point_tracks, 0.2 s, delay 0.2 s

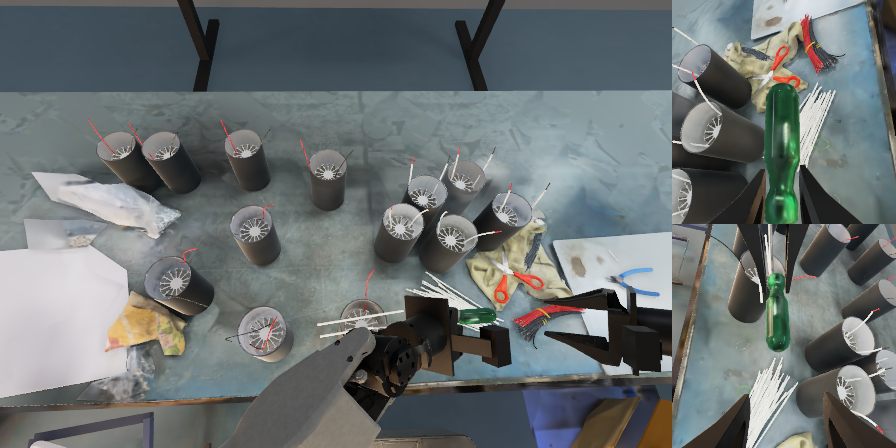R 323 140 487, -79 3 61, -2 -100 3, 45. L 189 153 524, 69 -1 73, 6 100 -5, 21. Camera 795, 3 -44 -90
0: (667.8, 332.3, 0.414)
1: (554.6, 340.6, 0.486)
2: (553.0, 296.4, 0.488)
10: (416.2, 340.0, 0.437)
11: (455.5, 333.0, 0.523)
12: (453.4, 307.1, 0.525)

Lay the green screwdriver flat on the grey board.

0: (667.7, 332.1, 0.414)
1: (554.6, 340.5, 0.486)
2: (552.9, 296.4, 0.488)
10: (429.2, 333.7, 0.437)
11: (466.0, 320.8, 0.524)
12: (465.3, 308.2, 0.525)
